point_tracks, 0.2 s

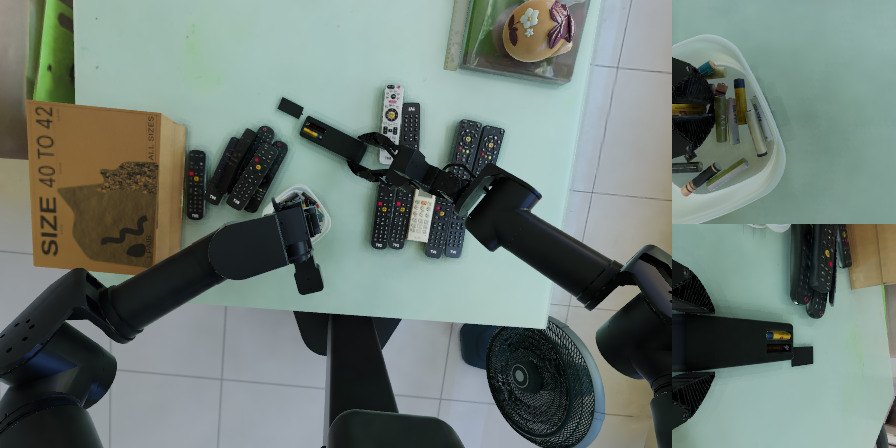R 51 -170 750, -74 -43 52, 43 -89 -11, 51. L -73 -18 767, 0 -13 99, -97 22 2, 9. Camera 788, 0 13 -99
0: (400.7, 168.7, 0.688)
1: (350.8, 165.4, 0.754)
2: (364.2, 137.6, 0.746)
10: (300.2, 222.8, 0.648)
11: (299.6, 217.9, 0.767)
12: (311.5, 215.1, 0.766)

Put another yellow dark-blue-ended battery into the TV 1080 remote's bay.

0: (400.7, 168.7, 0.688)
1: (354.7, 157.3, 0.751)
2: (360.3, 145.7, 0.748)
10: (300.7, 222.7, 0.647)
11: (301.9, 217.3, 0.766)
12: (309.9, 215.5, 0.765)
